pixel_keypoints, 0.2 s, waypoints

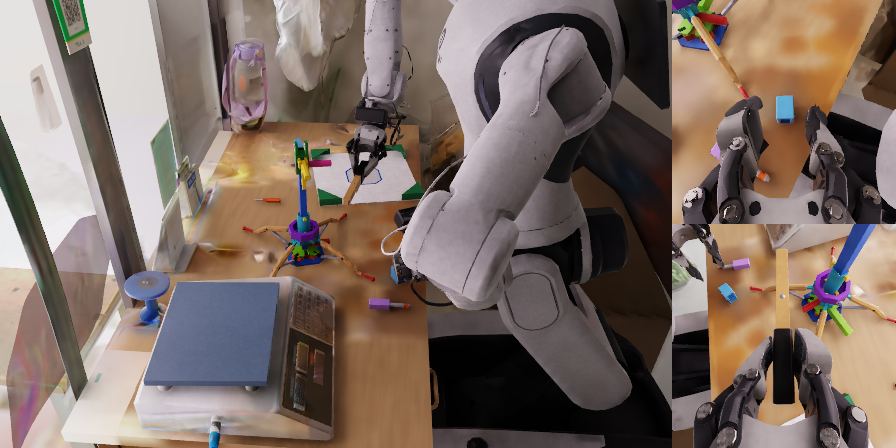R 55 -118 1319, -26 89 -37, -96 -18 23, 20. L 147 78 1195, -36 -5 93, 91 -23 34, 40. Camera 825, 0 -82 -58

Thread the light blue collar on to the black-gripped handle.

R534364480529432480519429477 L600566500584550501557562499
